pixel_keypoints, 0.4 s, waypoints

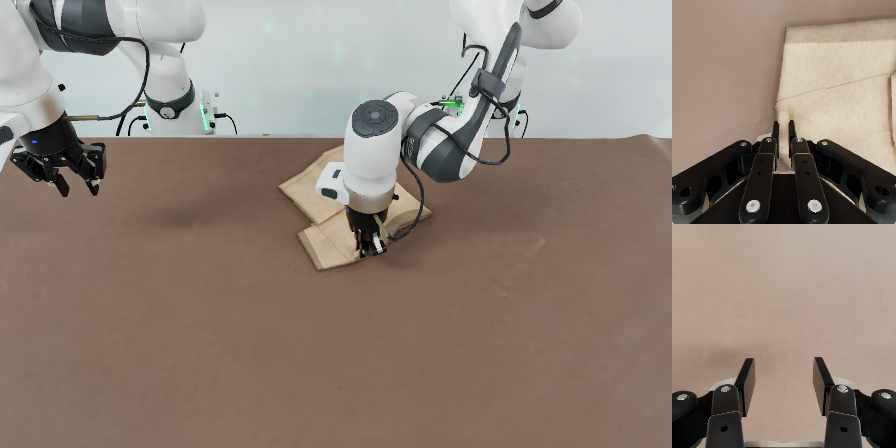R -433 -60 875, -2 60 80, -100 4 -5, 46. L 54 51 1029, -1 60 80, -40 -74 55, 11. Camera 877, 2 -60 -80

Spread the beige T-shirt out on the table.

R215369500264446500227448500 L529458467522510468527522475
